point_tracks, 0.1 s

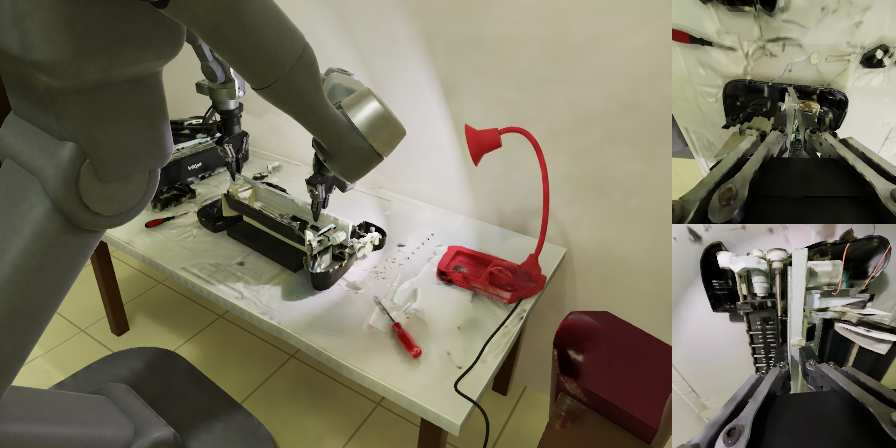R -41 -18 1237, -14 82 56, -58 40 -71, 16. L -259 -123 1394, -1 85 53, 58 -43 69, 16. Camera 716, 0 -85 -52
0: (324.7, 171.1, 1.170)
1: (322.8, 213.4, 1.250)
2: (313.5, 219.4, 1.224)
10: (231.8, 133.3, 1.330)
11: (241.1, 174.1, 1.406)
12: (231.3, 179.2, 1.381)

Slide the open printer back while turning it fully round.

0: (335.2, 162.1, 1.189)
1: (334.0, 203.6, 1.272)
2: (325.1, 209.5, 1.248)
10: (237.9, 131.7, 1.342)
11: (246.6, 172.7, 1.417)
12: (237.2, 177.4, 1.393)
